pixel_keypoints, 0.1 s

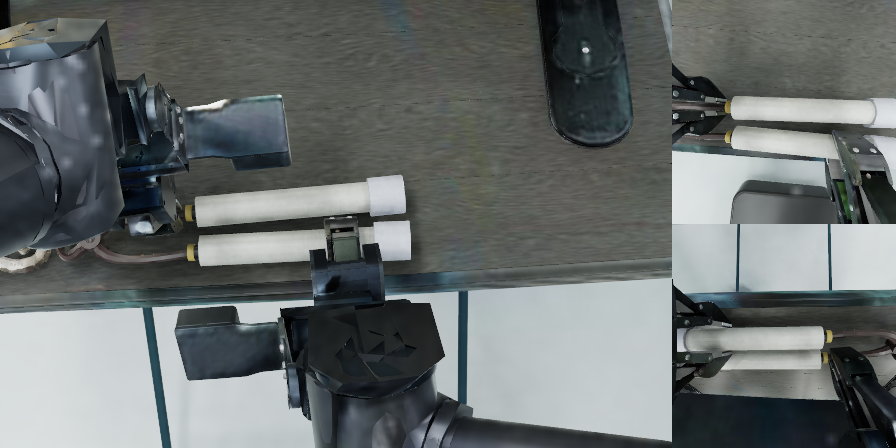R 5 19 952, -5 -41 91, -6 -91 -42, 26. L -150 -9 963, 9 31 95, 10 94 -32, 9. Camera 925, 0 -39 -92

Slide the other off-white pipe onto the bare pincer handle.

R517637500510582504506486497 L291409500329501501327468499
